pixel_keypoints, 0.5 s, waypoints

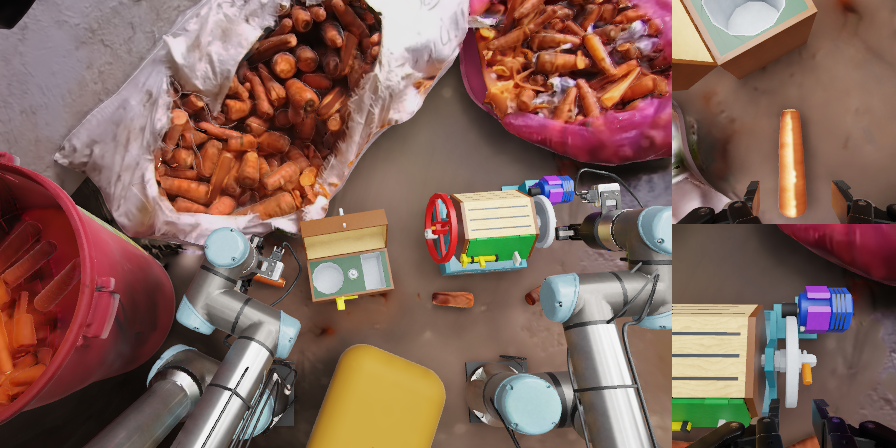R 510 17 1039, -2 3 100, 100 -8 3, 30. L -201 113 1156, -1 24 97, -32 92 -23, 63. Camera 1256, 1 -24 -97

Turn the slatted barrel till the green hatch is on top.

R744511565707514558725512557 L415563556417595551427553549
